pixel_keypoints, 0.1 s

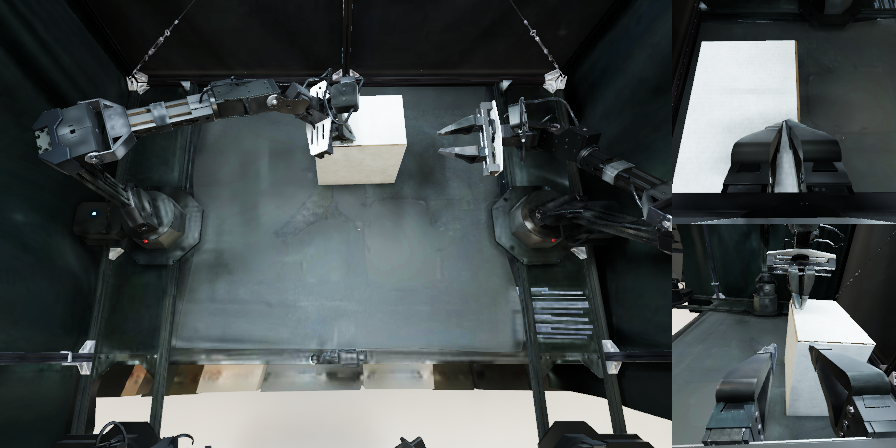R 223 -171 868, -100 3 0, -3 -98 21, 31. L 31 -189 897, 69 19 70, 2 96 -28, 0. Camera 1022, 0 -30 -95

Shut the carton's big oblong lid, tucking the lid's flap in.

R664378505608400504605363507 L475337507514374508514362508
